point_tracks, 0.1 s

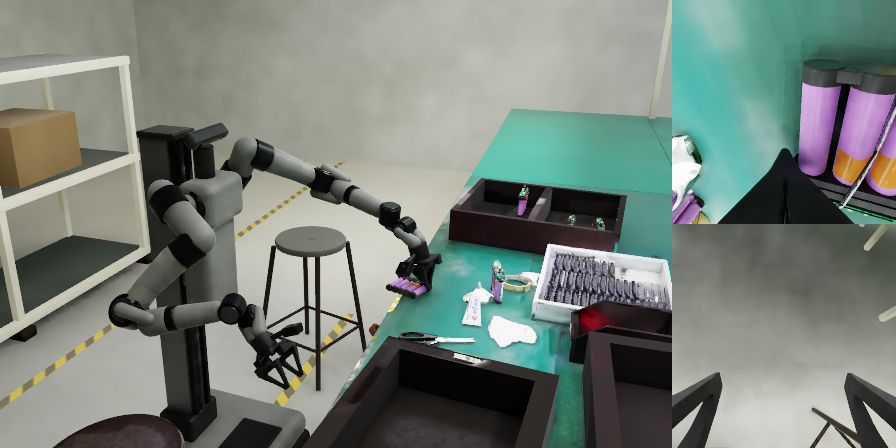R -110 387 1592, 65 75 -13, -32 11 -94, 89. L 276 185 1888, 28 94 19, -73 8 68, 0. Base. Camera 844, 0 -94 -34
0: (262.0, 341.2, 1.608)
1: (300.3, 371.2, 1.644)
2: (283.5, 385.9, 1.541)
10: (418.3, 248.5, 1.865)
11: (426.0, 286.2, 1.894)
12: (431.6, 286.1, 1.881)
base: (0.000, 0.000, 0.000)

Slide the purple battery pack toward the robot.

10: (418.0, 250.0, 1.870)
11: (424.9, 287.6, 1.901)
12: (430.5, 287.6, 1.887)
